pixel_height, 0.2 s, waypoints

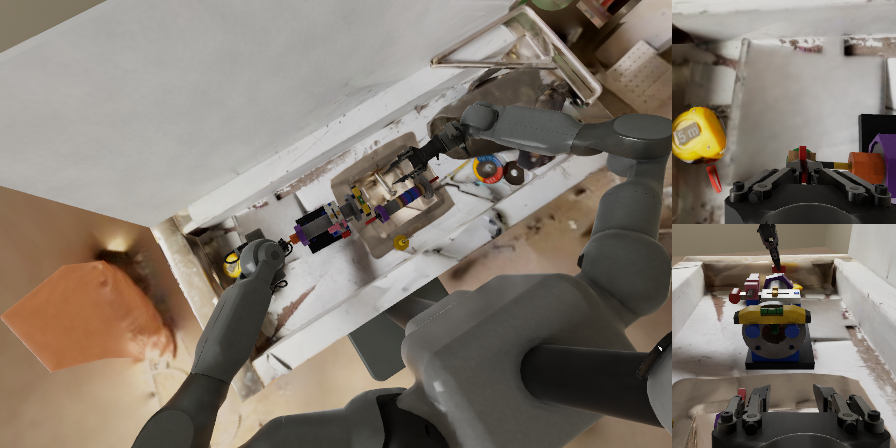R 183 929 333, -77 47 -43, -49 0 87, 46. L -196 932 97, -14 96 22, 86 1 51, 7. Camera 1069, 0 98 18, 100 0 0

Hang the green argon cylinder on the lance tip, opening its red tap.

R391177140500500500499 L275248136500500499493
